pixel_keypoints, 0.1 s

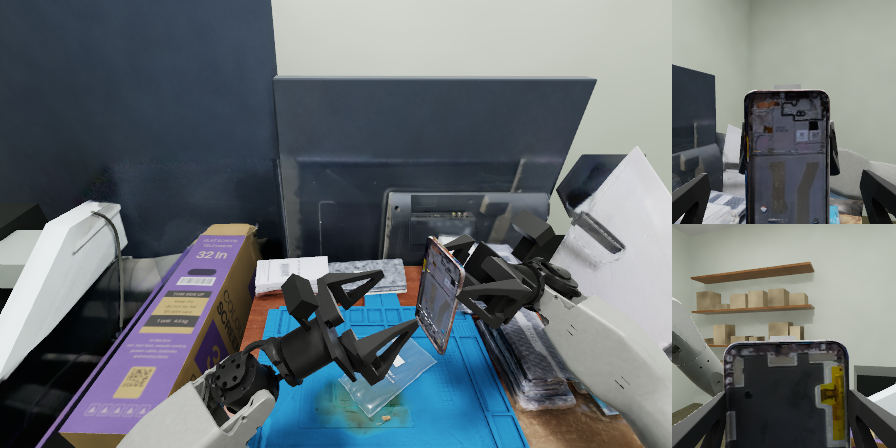R 144 63 425, -87 -18 -45, -31 -51 80, 74. L 69 96 418, 87 -50 2, 32 53 -78, 90. Base. Camera 586, 0 -84 -55

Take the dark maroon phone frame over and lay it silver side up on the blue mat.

R674587491636605497597543476 L474687499577663501539574494 B500500500
